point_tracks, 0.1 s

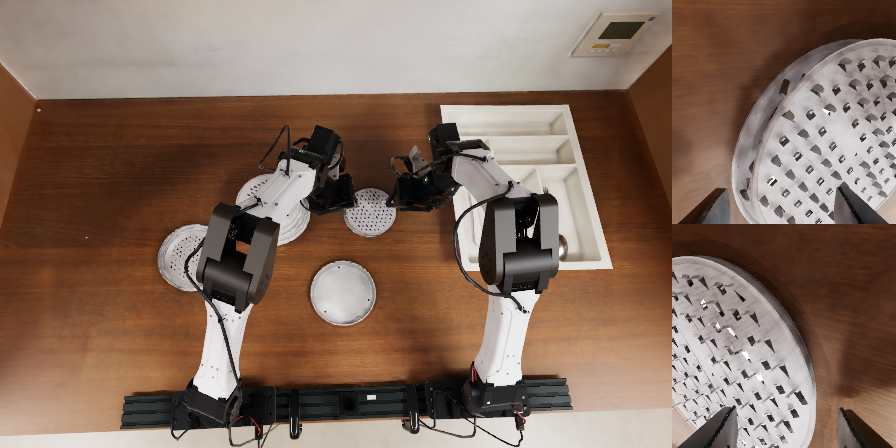R 143 -45 982, -53 34 77, 84 16 51, 40. L 26 -43 976, 46 30 83, 88 -21 -41, 42. Camera 931, 2 -36 -93
0: (433.3, 183.7, 0.889)
1: (386.9, 202.5, 0.967)
2: (406.6, 207.2, 0.998)
10: (321.7, 186.6, 0.875)
11: (359.1, 202.6, 0.963)
12: (335.2, 208.8, 0.988)

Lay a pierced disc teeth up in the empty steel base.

0: (431.1, 185.0, 0.895)
1: (385.2, 203.8, 0.973)
2: (405.1, 208.7, 1.003)
10: (322.4, 188.7, 0.884)
11: (359.2, 204.9, 0.971)
12: (335.5, 211.1, 0.996)
